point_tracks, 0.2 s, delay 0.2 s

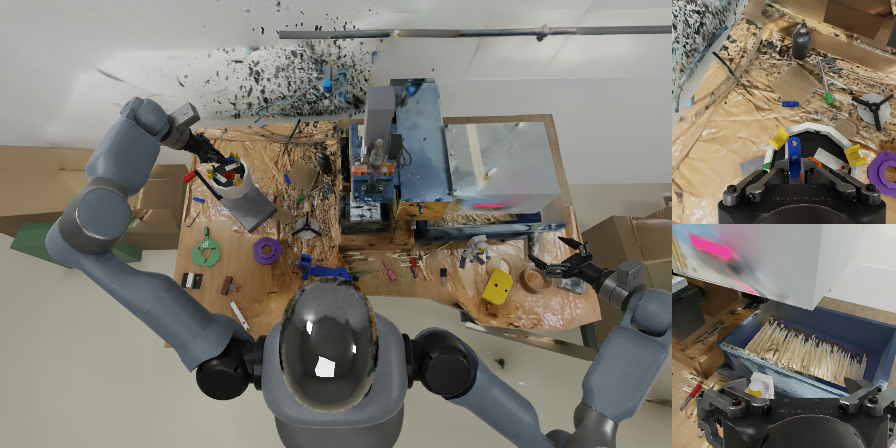R 567 61 1040, -40 -43 81, 87 -46 18, 103. L -343 -196 1159, 35 17 92, 45 83 -32, 13. Camera 1283, -1 -36 -93
0: (583.0, 269.0, 0.943)
1: (525.1, 256.8, 1.029)
2: (559.6, 235.6, 1.052)
10: (196.9, 145.8, 1.048)
11: (225.8, 164.2, 1.154)
12: (222.0, 155.7, 1.164)

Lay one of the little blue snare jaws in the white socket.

10: (198.7, 148.3, 1.060)
11: (226.7, 164.9, 1.166)
12: (224.4, 159.9, 1.173)
